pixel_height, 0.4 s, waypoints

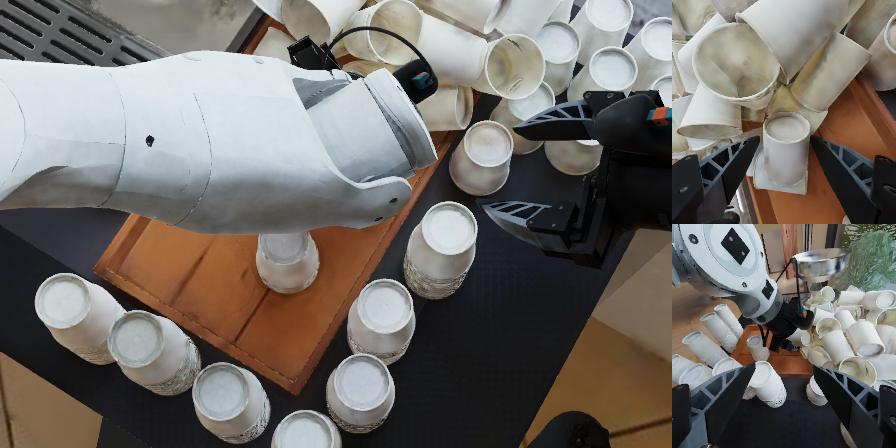R 141 771 263, -77 57 27, 42 15 89, 70. L 0 897 370, -2 88 48, 50 43 -75, 61. Camera 959, 0 96 28, 100 0 0

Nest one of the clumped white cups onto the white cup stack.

R516172188500500500501 L336108058500500500495
